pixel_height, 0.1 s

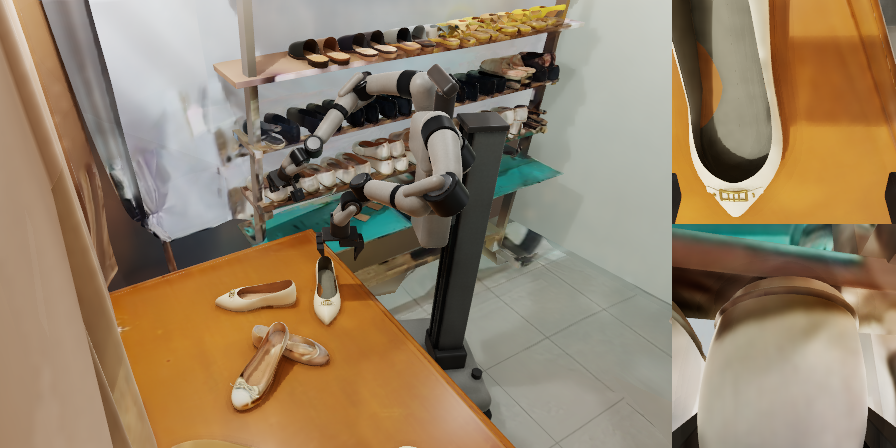R -215 930 1599, -37 82 43, -76 0 -65, 56. L 10 917 1165, -1 100 -1, 100 1 9, 89. Camera 1191, 0 56 83, 100 0 0

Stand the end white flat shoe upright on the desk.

R282179299500499501458 L340257274500500500499
